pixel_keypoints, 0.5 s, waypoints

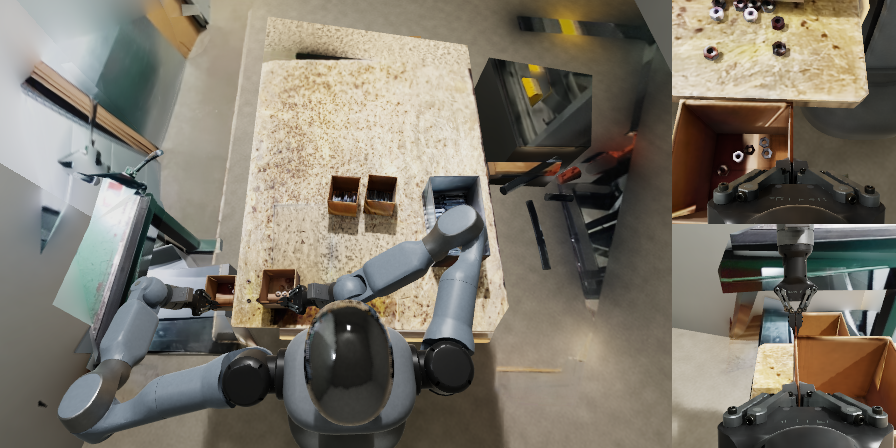R -191 261 1160, -79 23 57, 1 -93 38, 3. L -430 305 1298, 44 33 83, 1 93 -37, 3. Camera 1281, -2 -37 -93

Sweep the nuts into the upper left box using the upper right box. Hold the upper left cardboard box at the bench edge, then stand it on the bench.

R446611502422619504421613501 L360616500384625502385621498
